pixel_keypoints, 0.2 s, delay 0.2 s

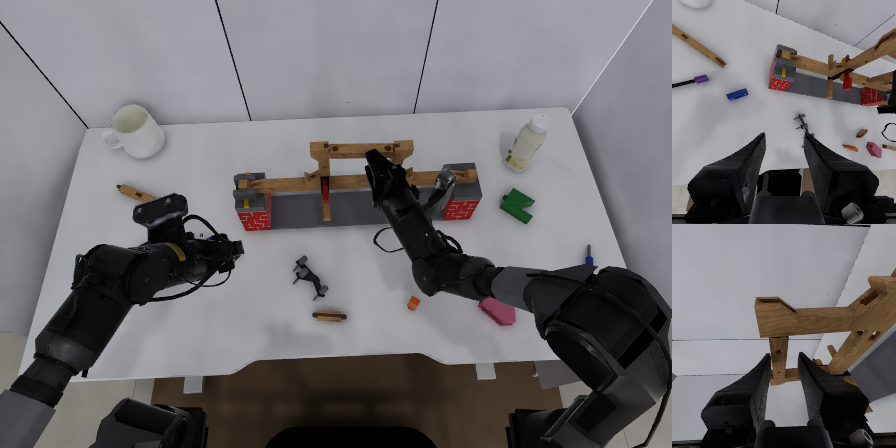R 65 -103 734, -42 -80 43, 4 45 89, 33. L -185 48 675, 22 -2 97, 94 -26 -22, 48. Camera 834, -2 -44 -90

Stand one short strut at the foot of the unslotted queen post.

R607501415558403431568444461 L364555546425538534392573533
